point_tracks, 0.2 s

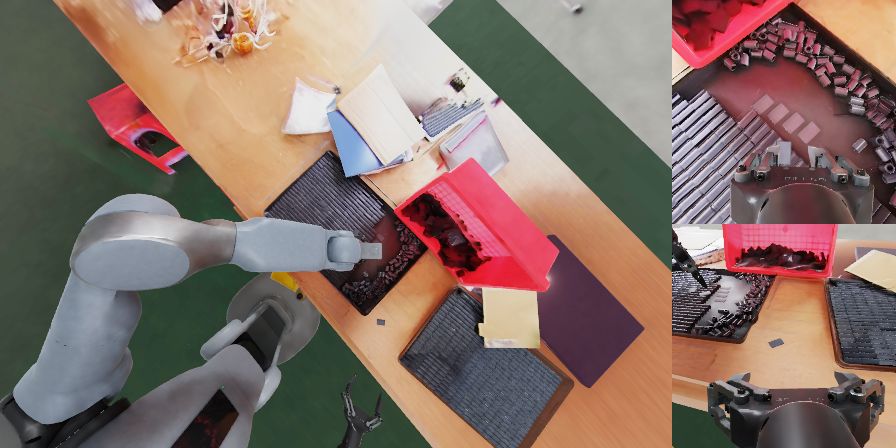R 112 541 676, 43 -61 66, 83 56 -3, 103. L 112 98 762, 33 11 94, -2 99 -11, 37. Camera 829, 1 -10 -100
0: (355.9, 426.9, 0.596)
1: (353.8, 371.3, 0.678)
2: (383.8, 392.1, 0.674)
10: (357.8, 249.7, 0.650)
11: (364.8, 256.6, 0.759)
12: (364.8, 241.9, 0.765)

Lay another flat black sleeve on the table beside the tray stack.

10: (357.4, 248.4, 0.655)
11: (364.3, 255.3, 0.765)
12: (364.3, 240.5, 0.771)
